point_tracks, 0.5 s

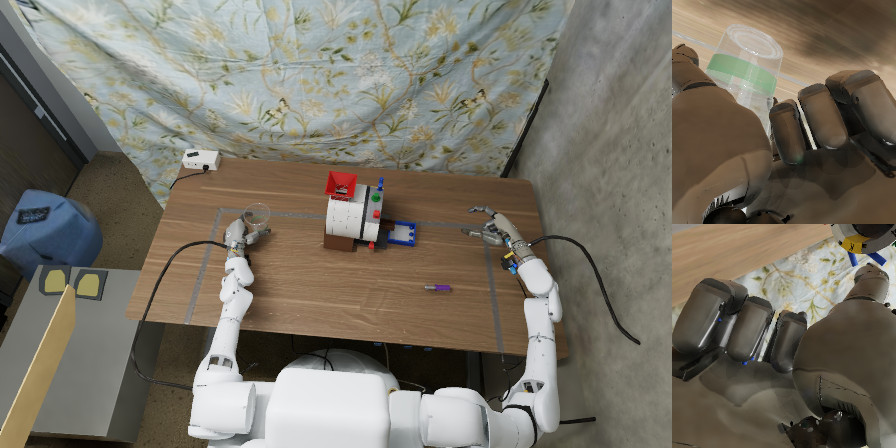R 425 -2 1301, -80 -3 60, -40 77 -49, 68, tips -46 -134 236, -42 -217 236, -9 -152 134, 12 -153 130, 32 -157 124. L -290 7 1527, 44 -7 89, -74 -59 32, 85, tips -65 122 227, -67 224 228, -23 155 127, -2 156 126, 18 164 119. Camera 1329, 1 -54 -84
0: (508.0, 224.5, 1.229)
1: (471.9, 213.0, 1.323)
2: (465.3, 234.2, 1.280)
3: (-0.046, -0.134, 0.236)
4: (-0.042, -0.217, 0.236)
5: (-0.009, -0.152, 0.134)
6: (0.012, -0.153, 0.130)
7: (0.032, -0.157, 0.124)
10: (238.0, 228.5, 1.419)
11: (249.6, 217.8, 1.544)
12: (268.7, 234.3, 1.510)
13: (-0.065, 0.122, 0.227)
14: (-0.067, 0.224, 0.228)
15: (-0.023, 0.155, 0.127)
16: (-0.002, 0.156, 0.126)
17: (0.018, 0.164, 0.119)

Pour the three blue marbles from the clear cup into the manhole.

0: (508.1, 224.5, 1.229)
1: (472.0, 212.8, 1.324)
2: (465.2, 234.5, 1.279)
3: (-0.046, -0.135, 0.236)
4: (-0.042, -0.216, 0.236)
10: (235.5, 229.9, 1.412)
11: (246.5, 218.3, 1.538)
12: (267.4, 236.3, 1.501)
13: (-0.066, 0.119, 0.227)
14: (-0.068, 0.228, 0.227)
15: (-0.023, 0.155, 0.128)
